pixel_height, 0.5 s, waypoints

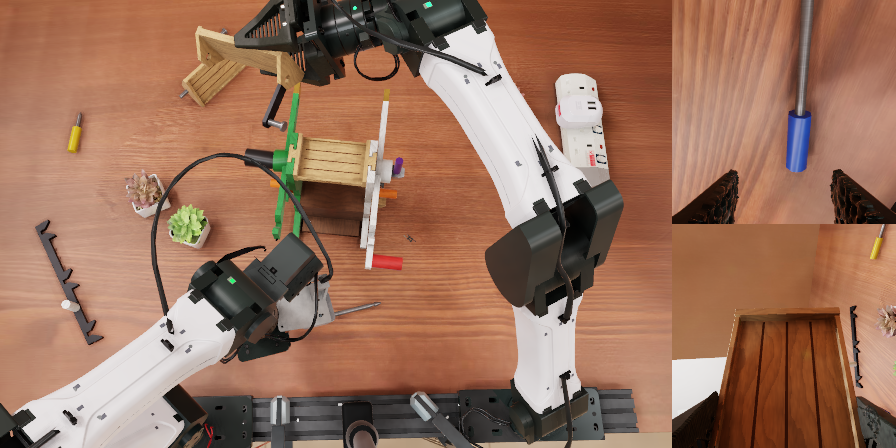R -96 559 379, -95 30 -10, 29 95 10, 62. L -112 812 106, -2 100 6, 24 6 -97, 42. Camera 880, -1 95 30, 100 1 0

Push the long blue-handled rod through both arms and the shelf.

R258054321500500500459 L261329060495501502499
